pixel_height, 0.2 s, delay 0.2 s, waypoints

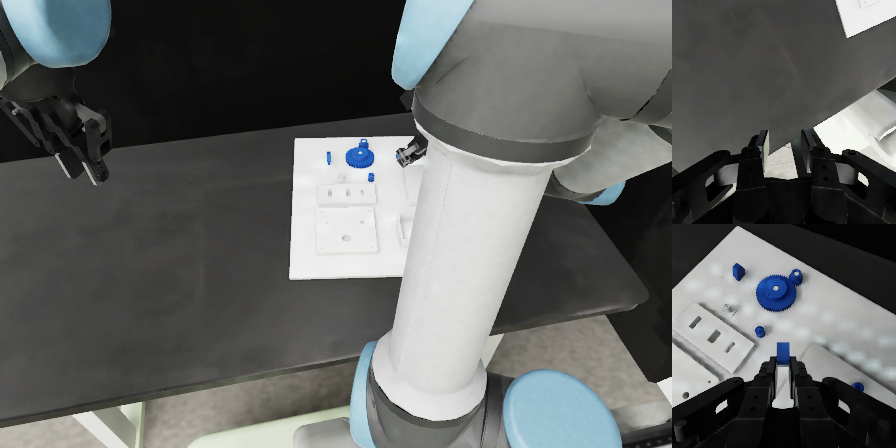R 137 606 702, -31 85 42, 80 0 60, 11. L -299 382 429, 4 100 -4, 93 -5 -37, 30. Camera 703, 0 75 66, 100 0 0

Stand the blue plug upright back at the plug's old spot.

R409158097501500501490 L037213302504516505501
